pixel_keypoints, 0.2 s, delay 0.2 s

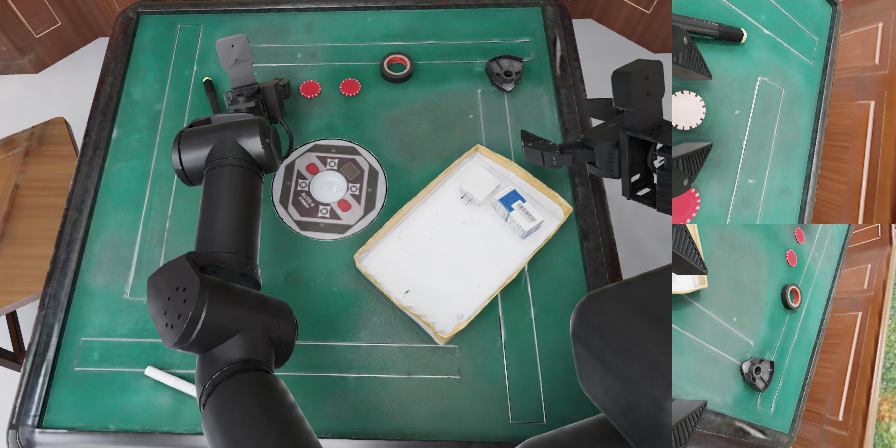R 322 -158 865, -33 -38 86, 89 -43 15, 108. L -142 -245 1041, -13 -36 92, 97 -23 4, 60. Camera 848, -6 -43 -90

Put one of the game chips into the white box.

L424322510443299509404313509
